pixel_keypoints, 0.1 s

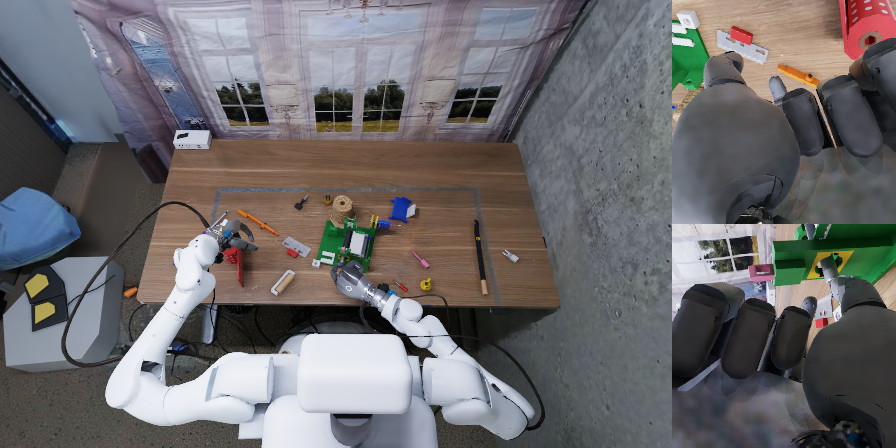R 28 143 1343, -4 -56 83, 83 44 34, 20, tips -62 -146 232, -59 -171 231, -26 -135 139, -12 -144 129, 5 -151 122. L -265 66 1278, 39 59 70, -44 -55 71, 32, tips -69 148 218, -70 190 219, -32 147 125, -13 153 117, 9 153 118. Camera 1335, 1 -48 -88

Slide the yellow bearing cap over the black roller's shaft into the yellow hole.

R519610467513568474524583476t497505502i497494502 L396498500415525497420537503i500500500
